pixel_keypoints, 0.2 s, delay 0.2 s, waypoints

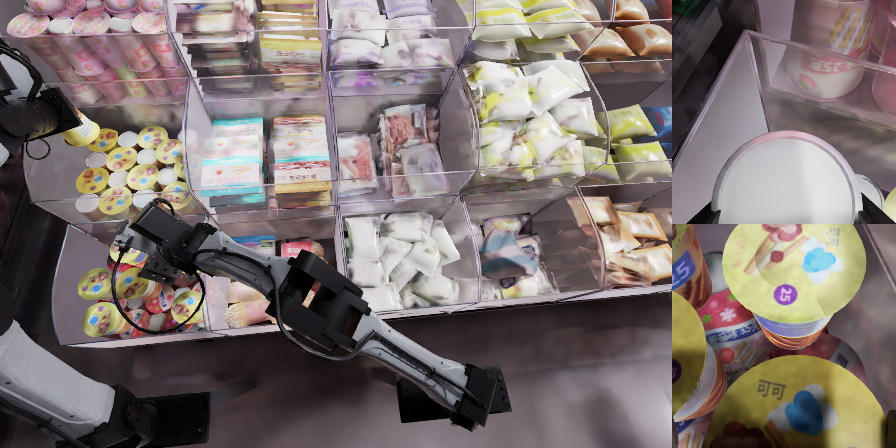R -399 71 691, -72 19 66, 16 -89 42, 81. L -541 -218 594, -38 -40 84, 89 -40 21, 46. Camera 705, 4 -40 -92

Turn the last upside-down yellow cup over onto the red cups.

R330521340292571348315494358 L162335340228305358198323383
